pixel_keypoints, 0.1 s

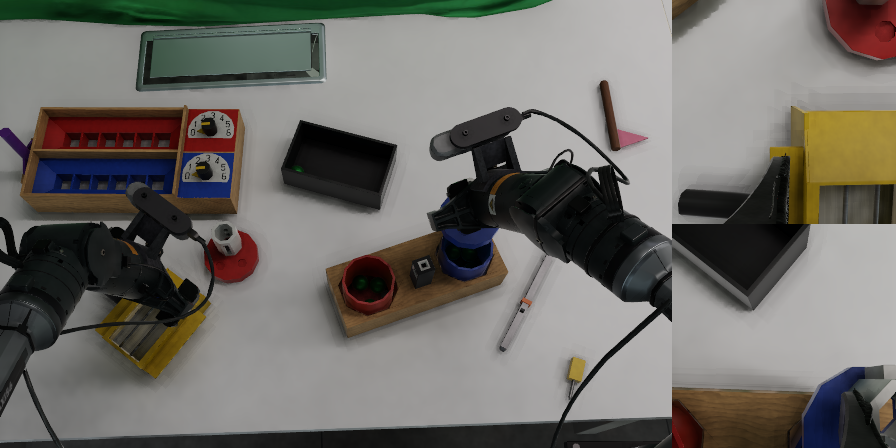R 159 -34 774, -14 -9 99, 93 -34 10, 32. L -214 70 812, 14 20 97, 80 56 -23, 82. Camera 858, -4 -39 -92

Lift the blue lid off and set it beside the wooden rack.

R673383541617397535645380534 L274595495336670493272595489
